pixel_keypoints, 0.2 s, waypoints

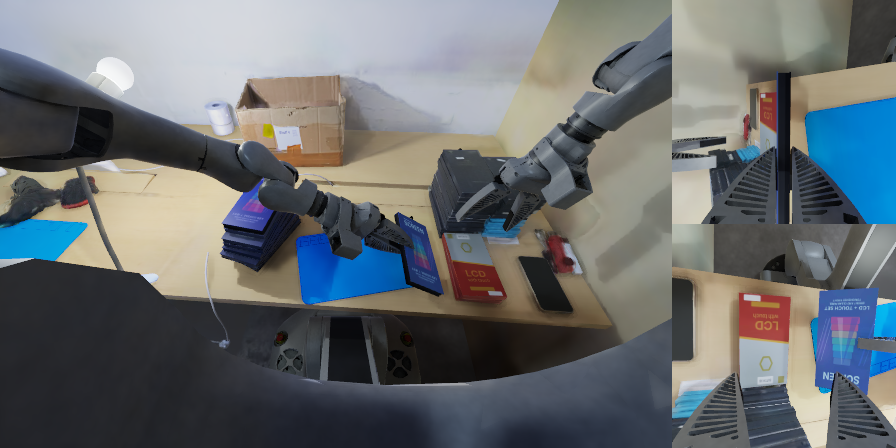R 349 -6 639, -27 61 74, -96 -18 -20, 119. L 169 55 660, 84 38 38, -54 56 63, 18. Base. Head 0 47. Camera 623, 0 -68 -73

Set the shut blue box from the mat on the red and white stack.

R689437495675501497622484497 L533506492568539489576531495 B500500500 E500499
